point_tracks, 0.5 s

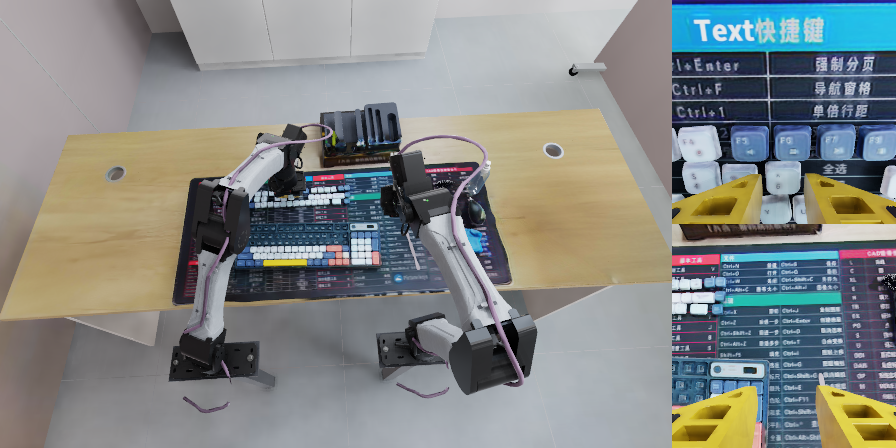R 145 -61 850, -1 -16 99, 100 -6 0, 30. L -134 -87 1070, 0 37 93, 100 -5 2, 20. Camera 936, -1 -45 -89
0: (408.8, 202.9, 0.731)
1: (387.6, 198.3, 0.850)
2: (408.9, 197.1, 0.850)
10: (285.1, 174.2, 0.958)
11: (297.3, 194.0, 1.070)
12: (283.7, 194.7, 1.070)

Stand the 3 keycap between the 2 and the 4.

0: (408.8, 203.0, 0.731)
1: (387.5, 198.3, 0.850)
2: (408.9, 197.1, 0.850)
10: (282.7, 168.7, 0.931)
11: (296.6, 187.2, 1.044)
12: (282.5, 188.2, 1.045)
